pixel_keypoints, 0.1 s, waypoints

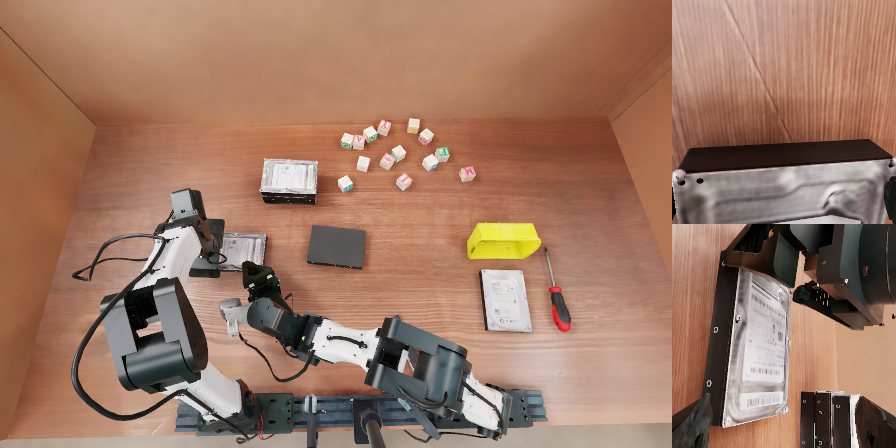R -197 120 817, -59 -52 62, -1 -76 -65, 70. L -307 69 893, -13 22 97, 2 -98 22, 91. Camera 881, 0 -38 -92

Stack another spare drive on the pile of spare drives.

R440630500418598503411556497 L373538524387520524382588515
